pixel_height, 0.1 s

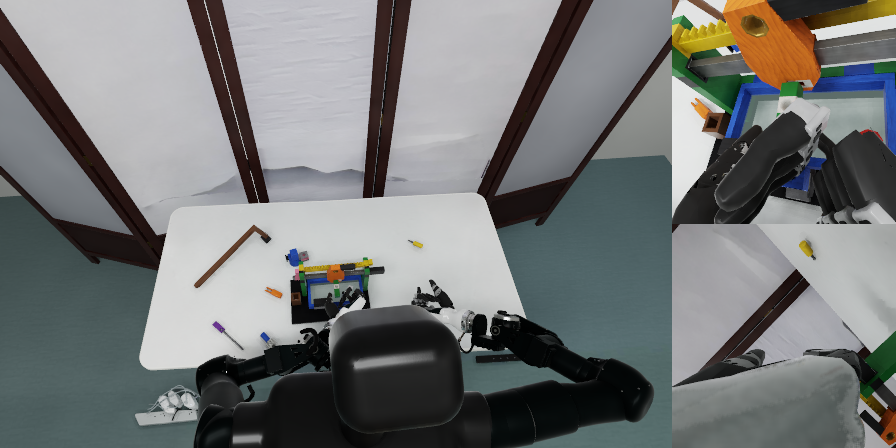R 244 1025 501, -8 16 98, -69 70 -17, 36, tips -18 136 187, -13 184 188, -25 143 149, -46 148 144, -68 151 138. L -6 1099 508, -43 57 69, 89 37 26, 37, tips 44 114 189, 44 188 193, 49 130 148, 69 134 140, 89 138 129. Camera 1182, -1 82 57, 100 1 0

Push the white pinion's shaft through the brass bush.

R425285158500500500504t500500500i500499500 L340292106500500500507t500501500i500499500m500500500
